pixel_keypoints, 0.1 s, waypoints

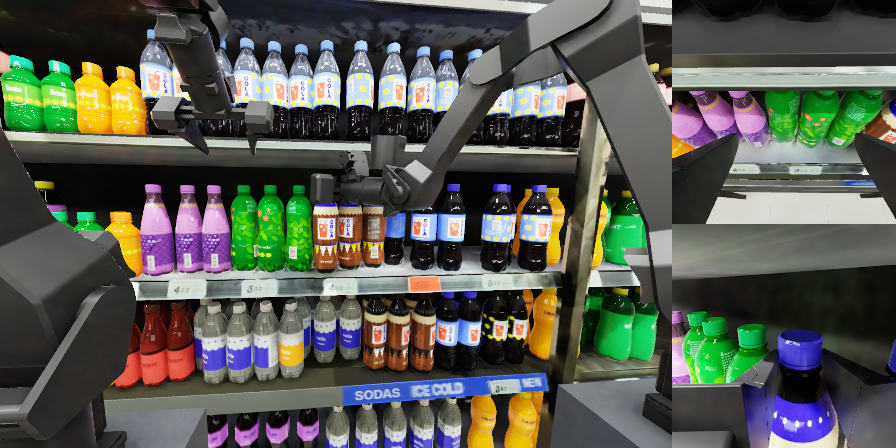R -22 -86 578, -66 -14 74, 75 -7 65, 26. L -211 -148 456, -8 55 83, 100 0 9, 86. Camera 194, 1 -99 -11

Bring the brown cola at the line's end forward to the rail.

R527451499481448484502448511 L371295500421390500366388500
